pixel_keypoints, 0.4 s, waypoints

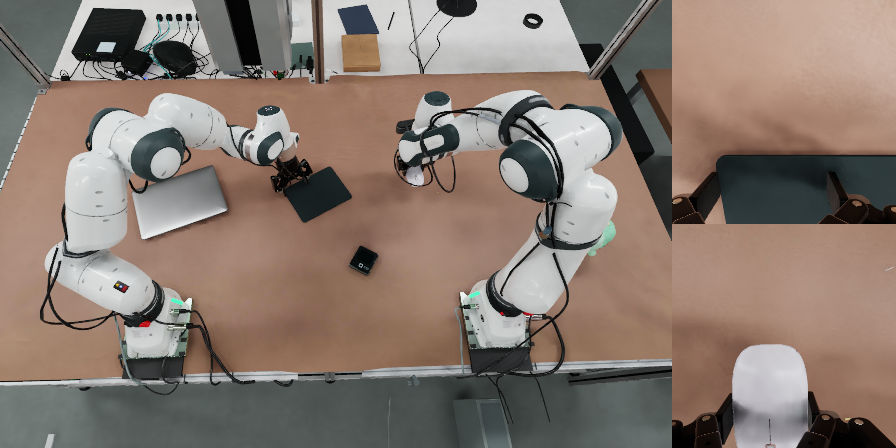R 273 -187 1344, -1 44 90, 98 -19 10, 62. L -147 -126 1400, 15 60 78, 85 -49 21, 90. Camera 1208, 1 -44 -90

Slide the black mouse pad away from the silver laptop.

R583391500570424501582421498 L462406511480434506457450512
